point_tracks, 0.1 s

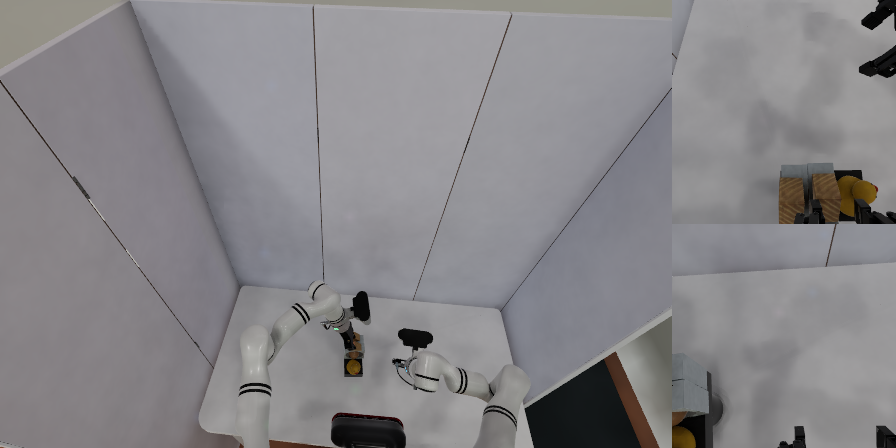R 239 467 1134, 6 31 95, 99 12 -10, 61. L 56 402 1155, 28 64 71, 1 74 -67, 31. Camera 1353, 1 -67 -74
0: (413.0, 366.5, 1.021)
1: (395.1, 361.4, 1.138)
2: (419.6, 365.4, 1.130)
10: (343.0, 326.8, 1.069)
11: (352.8, 349.1, 1.138)
12: (352.2, 334.6, 1.172)

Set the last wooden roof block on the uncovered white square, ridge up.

0: (413.0, 366.5, 1.021)
1: (395.0, 361.4, 1.139)
2: (419.6, 365.4, 1.130)
10: (338.9, 324.7, 1.052)
11: (349.1, 347.5, 1.121)
12: (348.6, 333.0, 1.155)
